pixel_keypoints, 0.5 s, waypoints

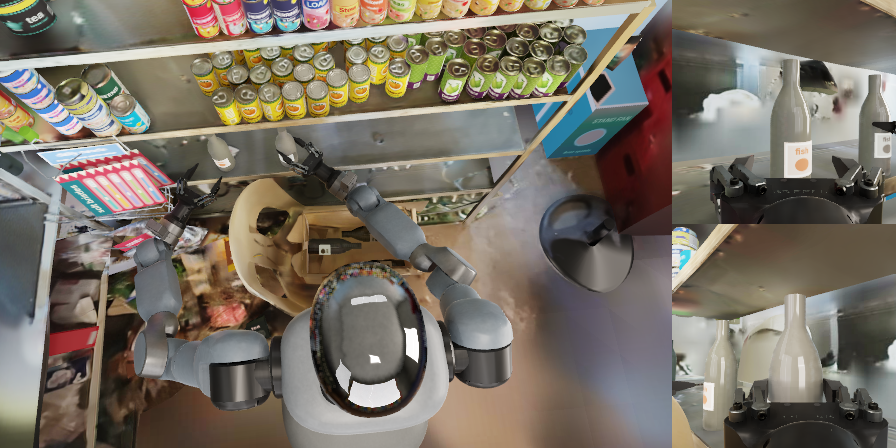R -154 -240 1300, -81 -59 2, 57 -78 25, 57. L -384 -160 1307, 50 -85 20, 87 47 -17, 86. Camera 951, -2 -31 -95

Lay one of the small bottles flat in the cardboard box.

R490416459452392473459378464 L352471500388432501361411499
